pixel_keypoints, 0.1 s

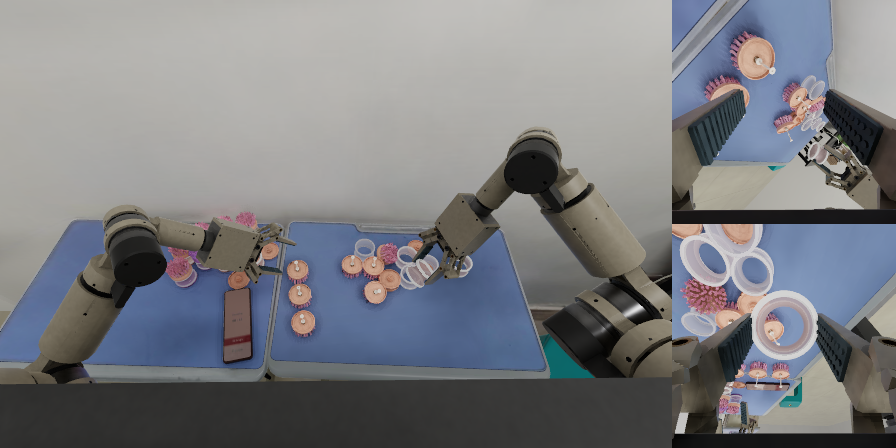R 187 95 674, -34 67 66, 31 74 -59, 48. L -112 73 698, 62 23 75, 43 -90 -8, 63. Base. Head 0 53. Camera 721, 0 -60 -80

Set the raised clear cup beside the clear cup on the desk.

R623514500585554496599584511 L403531500456521508437574505 B500500500
